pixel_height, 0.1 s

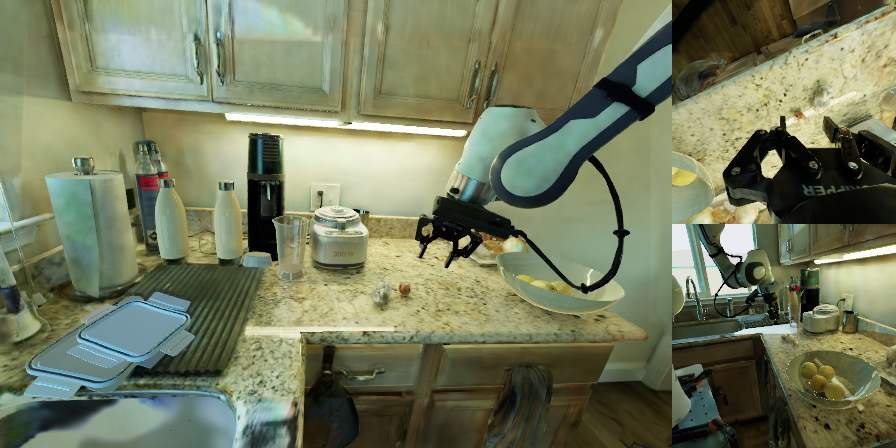R 255 258 584, -13 96 23, -93 -20 29, 54. Camera 427, 2 31 95, 100 -7 0

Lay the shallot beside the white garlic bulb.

R433257171500500500499
